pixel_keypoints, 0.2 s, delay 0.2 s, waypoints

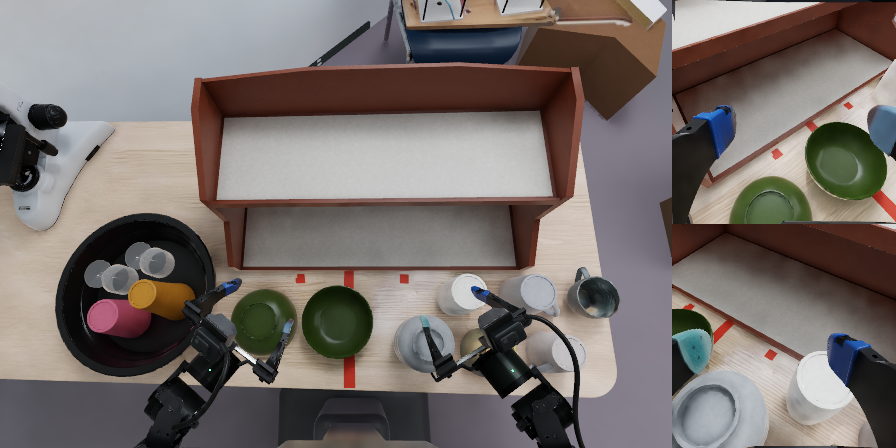R 181 131 635, -42 -63 65, 86 -50 6, 86. L -113 120 615, 55 -66 52, 82 53 -20, 92. Camera 850, -6 -28 -96

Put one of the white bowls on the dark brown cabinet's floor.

R660775507583694507635647507
